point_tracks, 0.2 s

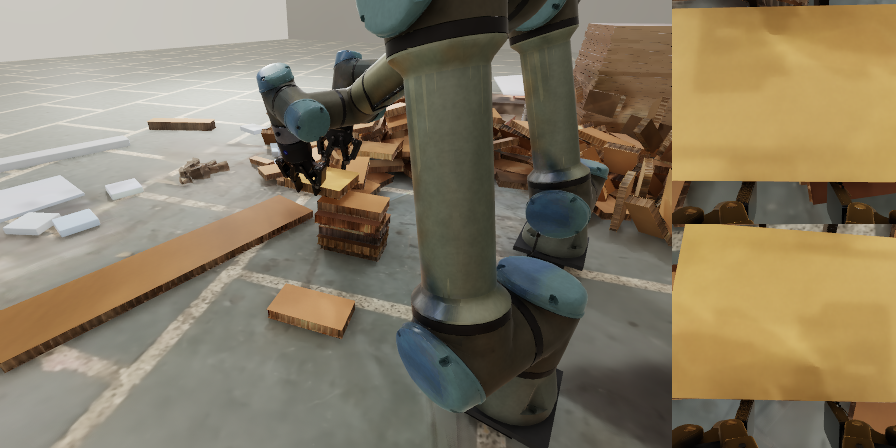R -4 -165 1066, -14 97 22, -90 -21 37, 50. L -74 -93 948, 17 66 73, 87 24 -42, 51. Camera 604, 0 -86 -51
0: (340.5, 127.8, 1.039)
1: (345.5, 170.8, 1.053)
2: (324.3, 167.1, 1.079)
10: (296.9, 152.5, 0.860)
11: (319.4, 191.8, 0.933)
12: (297.0, 186.4, 0.963)

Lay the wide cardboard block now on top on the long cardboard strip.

0: (324.6, 126.2, 1.059)
1: (328.5, 168.6, 1.071)
2: (308.7, 164.5, 1.100)
10: (274.9, 147.8, 0.890)
11: (298.9, 186.4, 0.961)
12: (279.0, 180.8, 0.994)
